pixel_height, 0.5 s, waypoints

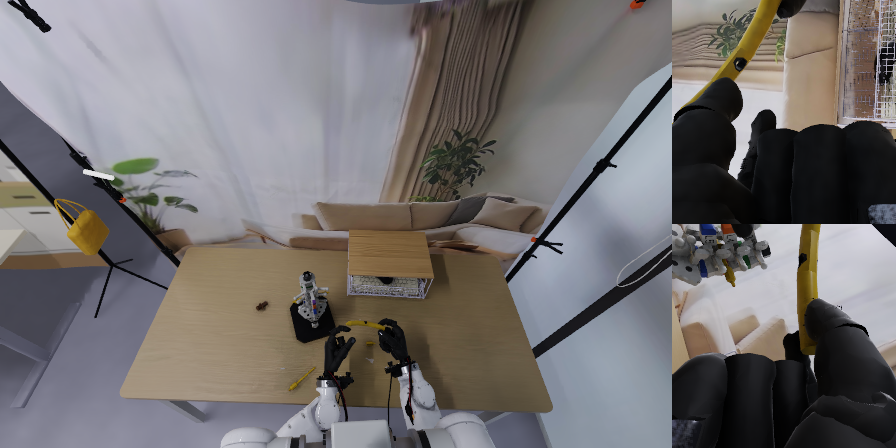R 170 1030 447, -53 -79 30, 7 -39 -92, 13, tips 7 -134 203, 13 -148 193, -20 -127 106, -7 -125 94, 13 -116 90. L 62 1032 422, 66 -64 40, -32 24 92, 24, tips -15 137 205, 2 165 200, -19 130 105, -5 128 94, 12 123 87. Camera 1270, 1 74 67, 100 -1 0

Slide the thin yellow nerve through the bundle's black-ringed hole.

R369314317525505456491t500500500i500500500 L315339220467498537508t498498501i498503502
